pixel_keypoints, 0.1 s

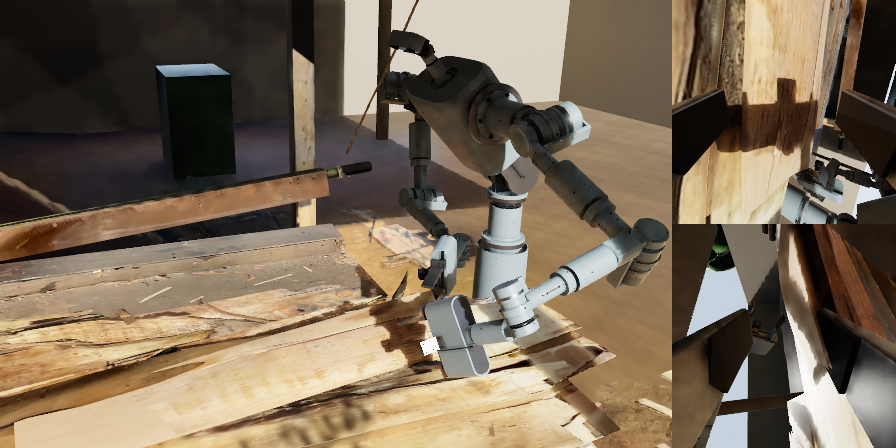R 231 177 1666, -42 43 -80, 7 89 45, 50. L 166 255 1419, -54 24 81, -32 -94 6, 88. Camera 906, 0 -94 -34

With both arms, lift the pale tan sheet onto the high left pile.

R605568499592582496592629506 L619668492572638493590715492
